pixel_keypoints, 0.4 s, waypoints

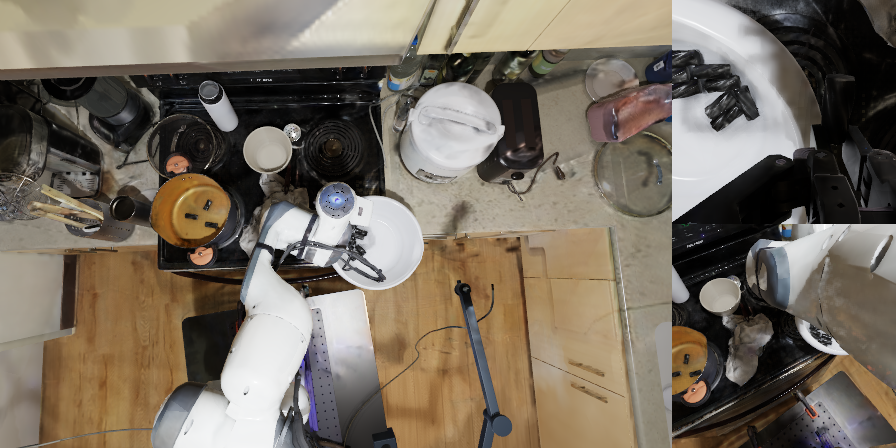R -4 -34 1081, -2 3 100, -54 -84 2, 16. Camera 1250, 0 -12 -99

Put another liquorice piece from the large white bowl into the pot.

R435465492445477493436471492
